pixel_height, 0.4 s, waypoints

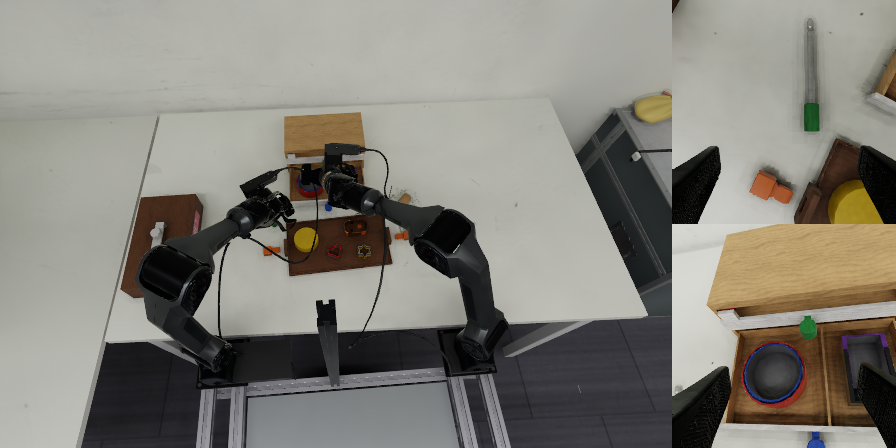R -43 813 625, -21 63 74, 97 20 11, 87. L -204 858 496, -21 91 35, 85 0 52, 97. Camera 954, -1 87 49, 100 1 0

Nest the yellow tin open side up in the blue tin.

R352147247495490551506 L304235075500495501501
